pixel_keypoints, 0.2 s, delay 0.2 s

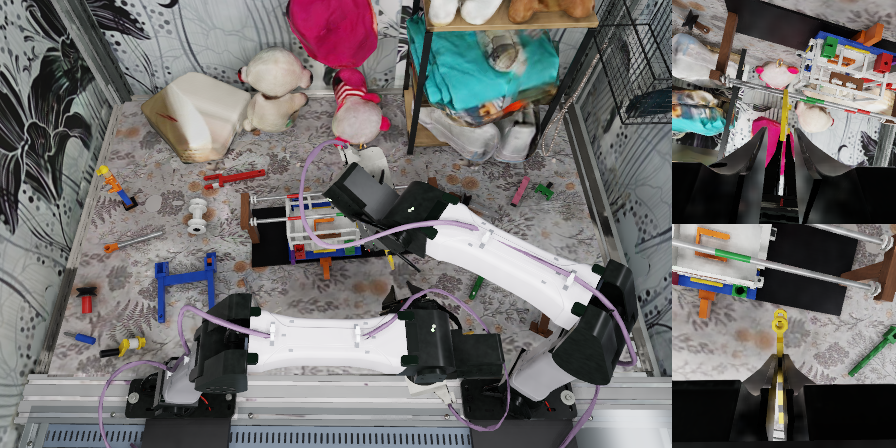R 77 8 855, -4 -17 98, 94 -33 -2, 4. L 112 116 821, 4 -18 98, -95 31 9, 21. Camera 963, -3 -49 -87

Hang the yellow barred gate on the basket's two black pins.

R568512610533521585540511592 L528634493519619497542596495
